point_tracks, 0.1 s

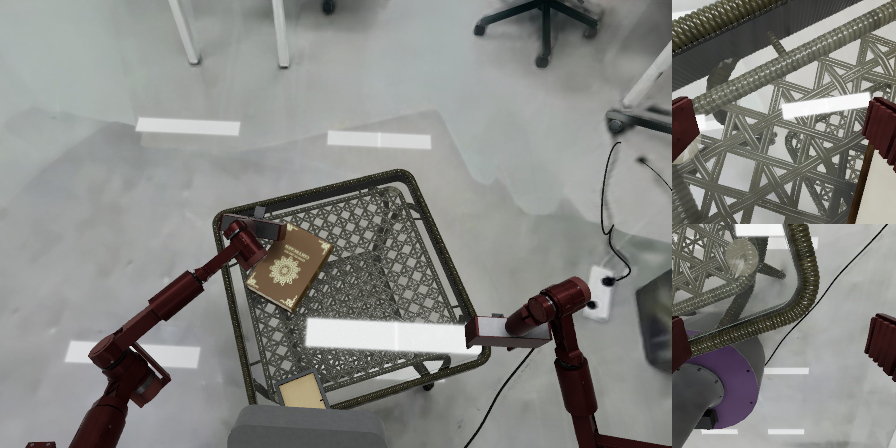R 370 292 1144, -4 45 89, 100 5 1, 92. L -209 4 1374, 8 -3 100, 98 17 -8, 89. Camera 1248, 2 -47 -88
0: (507.2, 332.3, 1.037)
1: (466.3, 343.6, 1.143)
2: (512.4, 345.9, 1.145)
10: (253.5, 227.2, 1.254)
11: (282.5, 228.8, 1.370)
12: (245.8, 222.3, 1.378)

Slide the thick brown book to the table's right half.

0: (507.2, 332.4, 1.037)
1: (466.3, 343.6, 1.143)
2: (512.4, 345.9, 1.145)
10: (257.5, 227.2, 1.255)
11: (287.1, 229.9, 1.368)
12: (250.8, 221.7, 1.379)
